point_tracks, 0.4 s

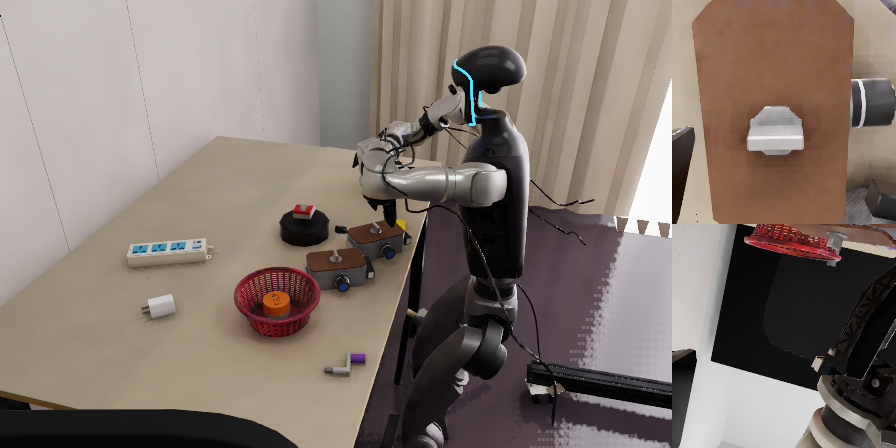R 85 -133 1418, -50 65 -57, 86 42 -29, 81. L 109 -22 1316, 20 79 58, 39 48 -79, 81. Camera 756, 0 -86 -51
0: (391.2, 143.9, 1.486)
1: (352.3, 163.2, 1.432)
2: (387.6, 178.8, 1.403)
10: (374.4, 171.1, 1.247)
11: (392.9, 224.9, 1.276)
12: (373.3, 204.8, 1.356)

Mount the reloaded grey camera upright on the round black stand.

0: (391.1, 143.9, 1.486)
1: (352.1, 163.0, 1.432)
2: (387.7, 178.8, 1.403)
10: (376.5, 170.7, 1.260)
11: (395.8, 223.8, 1.288)
12: (375.2, 204.5, 1.368)
